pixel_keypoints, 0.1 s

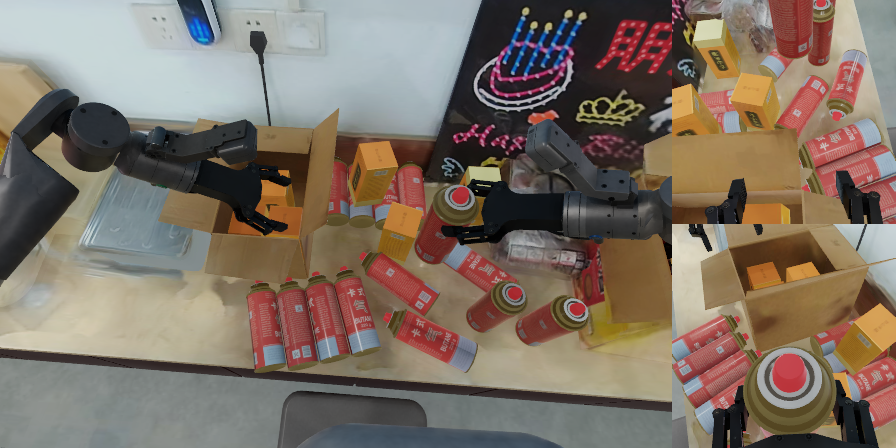R 177 -19 554, -80 -3 60, 35 -83 43, 63. L -85 -32 589, 78 26 56, -2 92 -40, 72. Camera 837, 0 -47 -88

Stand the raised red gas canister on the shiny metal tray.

R688488438590518449594478421 L363475455448545417450455430
